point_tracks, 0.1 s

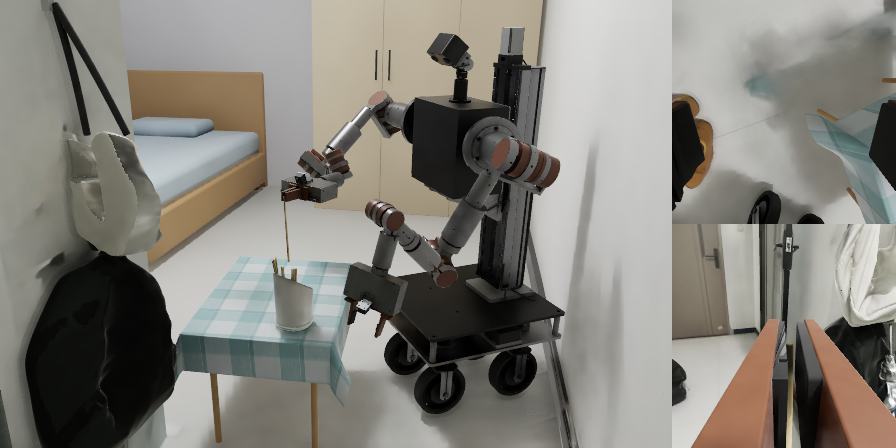R -136 -78 1662, -57 24 -78, -82 -21 53, 4. L 74 257 1520, -23 94 25, -84 -32 44, 72. Camera 923, 0 -94 -34
0: (313.0, 187.5, 1.756)
1: (290.2, 196.7, 1.656)
2: (283.5, 195.1, 1.669)
10: (376.7, 282.0, 1.490)
11: (349.7, 318.1, 1.541)
12: (380.7, 332.6, 1.500)

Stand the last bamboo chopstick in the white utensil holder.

0: (312.4, 188.0, 1.758)
1: (289.1, 197.1, 1.658)
2: (283.5, 195.8, 1.669)
10: (376.7, 282.0, 1.490)
11: (349.7, 318.2, 1.541)
12: (380.8, 332.6, 1.500)
